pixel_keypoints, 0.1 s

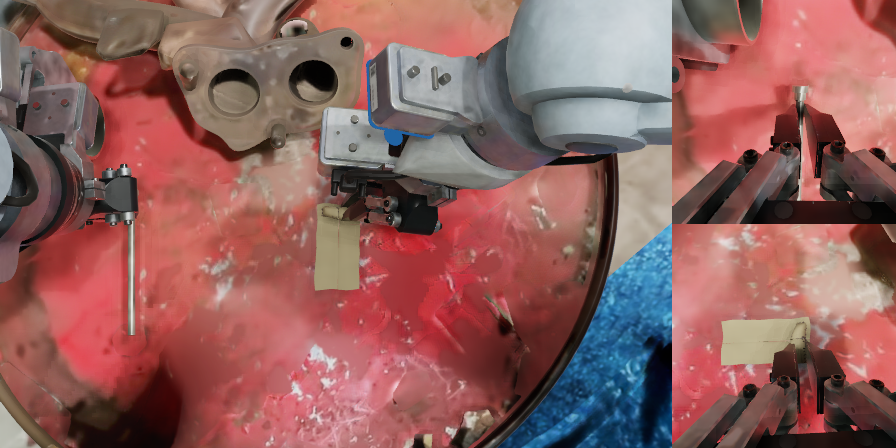R 10 -11 719, -43 26 87, 0 -96 29, 9. L -169 -12 730, 14 5 99, 99 -10 -13, 7. Camera 701, -15 -29 -94

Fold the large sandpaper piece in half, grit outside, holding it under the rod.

R590412494513498497514462494 L228460480307472483282478482
